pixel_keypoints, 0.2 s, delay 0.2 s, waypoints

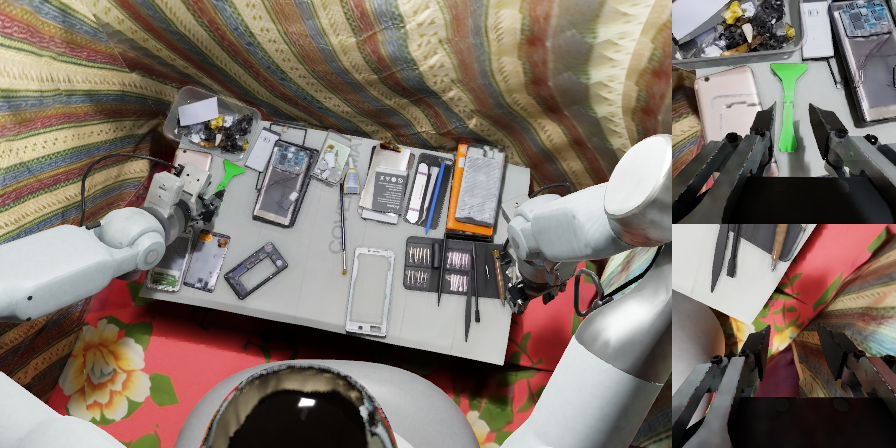R 338 143 1261, 17 46 87, 92 -40 4, 44. L -228 -67 1378, 28 -30 91, 88 46 -12, 30. Camera 1369, -1 -23 -97

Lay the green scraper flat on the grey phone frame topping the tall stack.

R700582500677635500713611500 L349474504391457504366437504
